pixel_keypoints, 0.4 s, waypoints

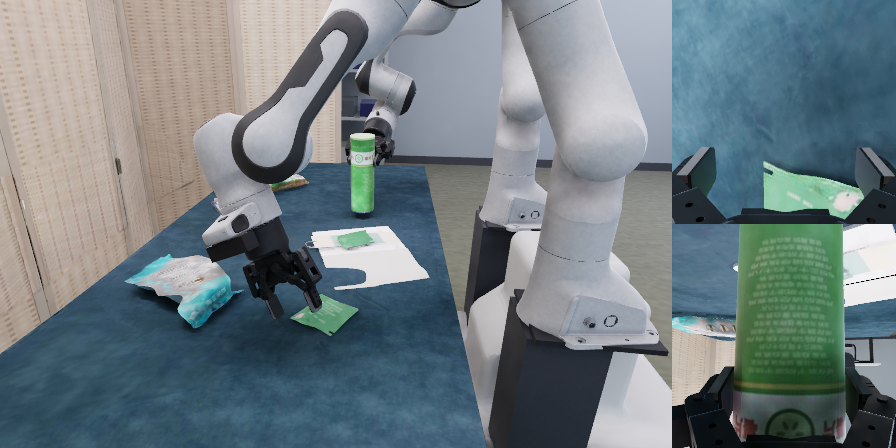R 75 -174 1255, -32 69 -65, 94 13 -33, 62. L -66 143 755, 39 91 12, -74 24 63, 85. Camera 469, 0 -93 -38

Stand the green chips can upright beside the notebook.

R535372502512405498533408503 L431531500439633502484621498
